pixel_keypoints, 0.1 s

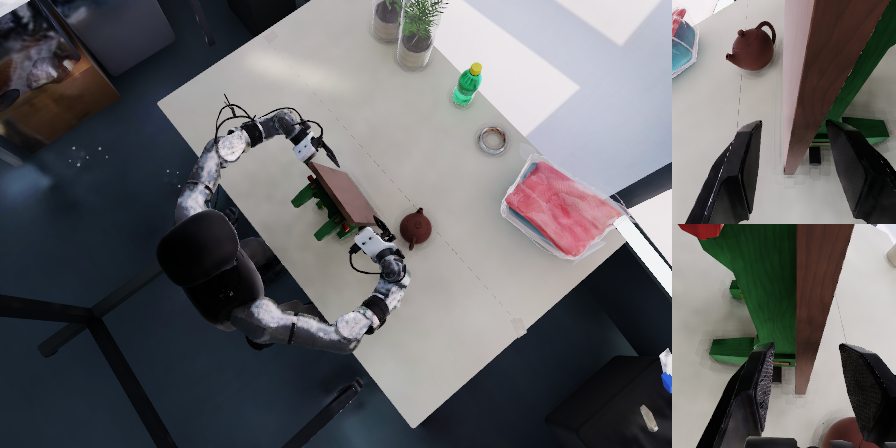R 83 2 1168, -33 -69 65, 74 -61 -27, 43. L -17 -141 1207, 67 70 25, -74 62 26, 43. Camera 1257, -1 -26 -97

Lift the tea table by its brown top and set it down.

R550551504522512506543487504 L463372502484435504503410502
